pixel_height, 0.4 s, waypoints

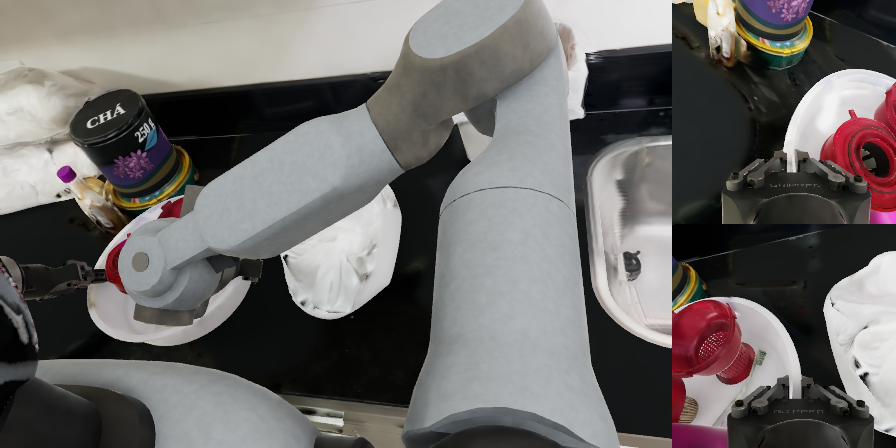R -298 607 494, -8 80 59, 95 24 -19, 12. L -549 605 514, 20 80 57, 97 -25 1, 10. Camera 700, -19 73 66, 97 26 0

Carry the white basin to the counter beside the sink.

R247193195501488501488 L093225197501488501490
